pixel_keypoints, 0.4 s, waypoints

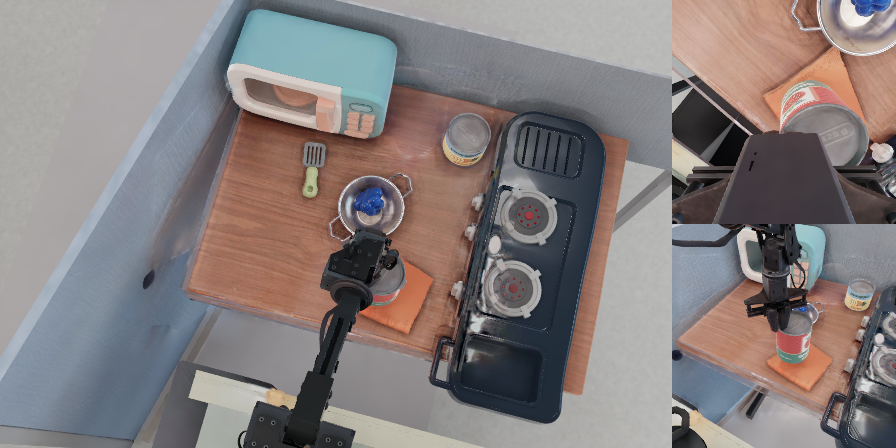R 36 76 1184, -1 29 96, 87 -47 15, 8. Camera 1281, 0 -26 -96

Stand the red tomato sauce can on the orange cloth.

R538558506528596506541585505
